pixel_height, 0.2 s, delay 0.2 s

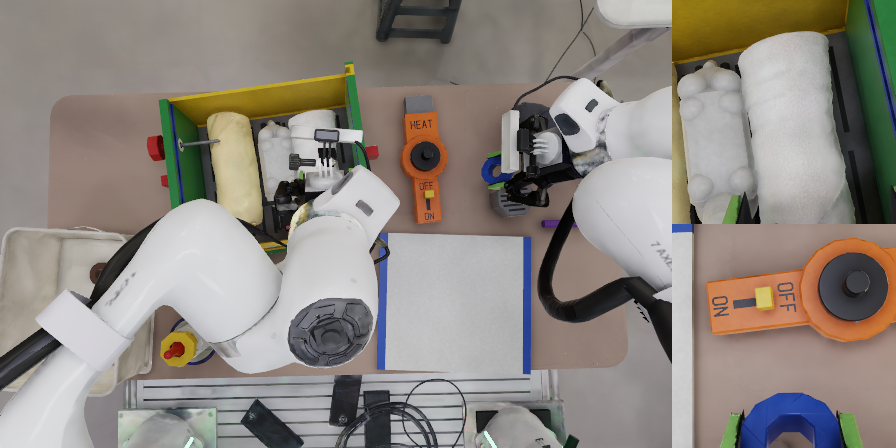R 268 682 127, -39 92 0, 2 1 100, 49. L -20 619 108, -4 85 53, 100 1 6, 70. Camera 845, -1 100 6, 100 1 0

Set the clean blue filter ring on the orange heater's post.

R489168158500500518460 L363174226505499501501
